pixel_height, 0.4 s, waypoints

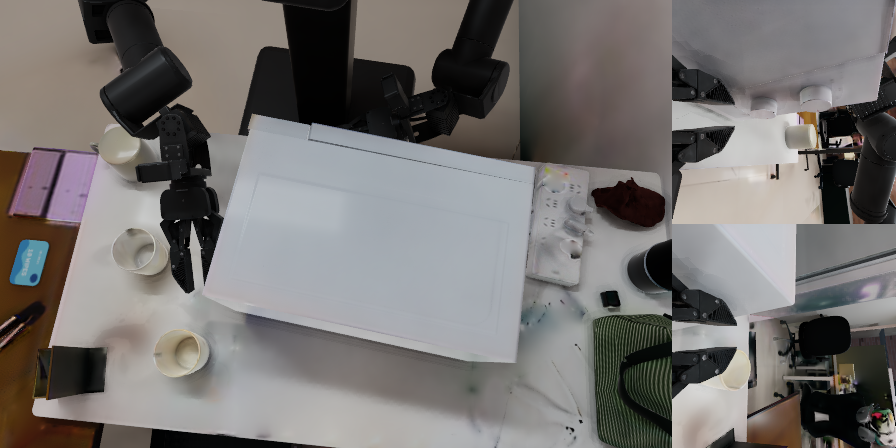R -224 741 111, 9 35 -93, -99 10 -5, 27. L -28 831 387, -93 31 -18, -15 13 98, 27. Camera 915, 0 96 28, 100 0 0

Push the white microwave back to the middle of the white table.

R205285182500497497501 L319159092498497502501
